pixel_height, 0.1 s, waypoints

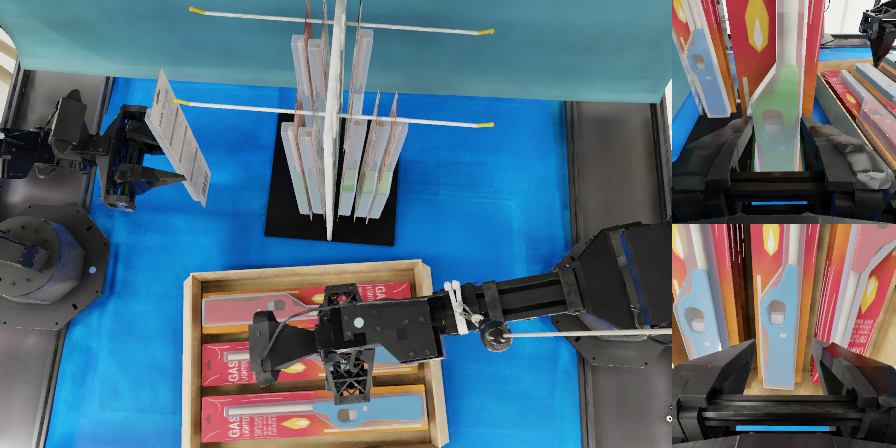R 22 798 33, 2 100 -5, -9 6 99, 50. L -221 746 298, 99 7 -10, -10 -1 -99, 36. Camera 916, 1 96 27, 100 -1 0

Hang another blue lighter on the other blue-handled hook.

R345351109506502500501 L183163171500499499464
